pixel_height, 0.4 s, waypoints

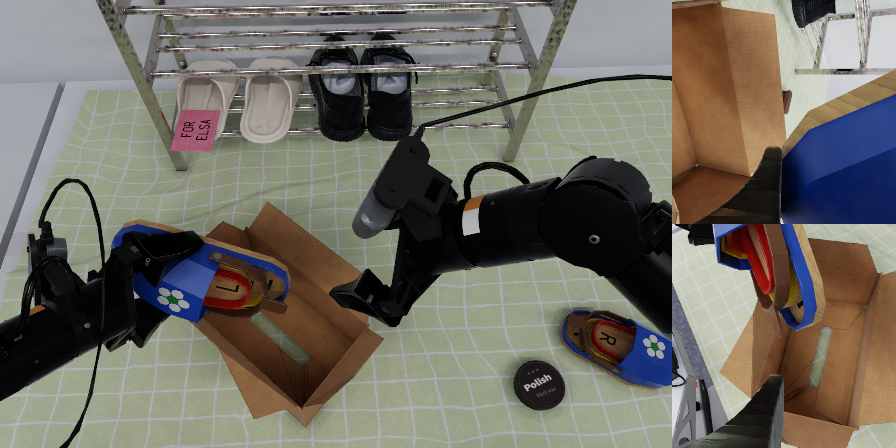R 28 441 248, -65 73 22, 42 10 90, 95. L -167 485 252, 61 42 67, 36 -90 23, 86. Camera 777, 0 84 54, 100 0 0

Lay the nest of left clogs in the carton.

R364254336500500500501 L245263295516534507459
